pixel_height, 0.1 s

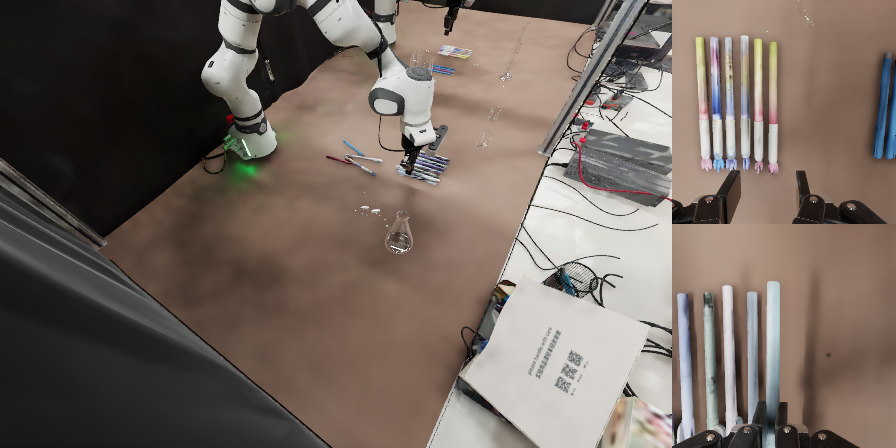R 200 787 796, 3 100 -1, -52 1 -85, 10. L 513 720 1698, 0 100 0, -52 0 -85, 44. Camera 840, -7 81 59, 100 8 0

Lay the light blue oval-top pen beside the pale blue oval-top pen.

R411173044500498501491 L448031121500500500501
